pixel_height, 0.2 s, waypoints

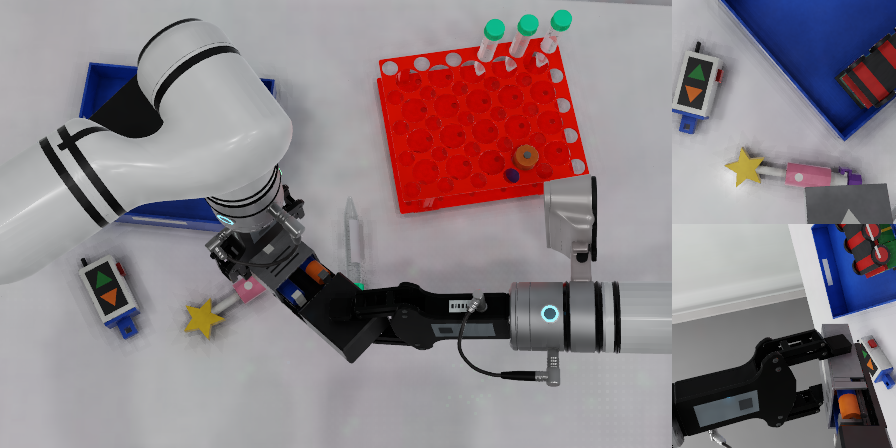R 12 736 120, -96 27 3, 25 93 -25, 31. L -66 767 192, 2 100 -2, 70 0 71, 51. Camera 932, 0 96 27, 100 0 0

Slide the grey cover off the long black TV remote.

R350319197500500500469 L244230155500499500459
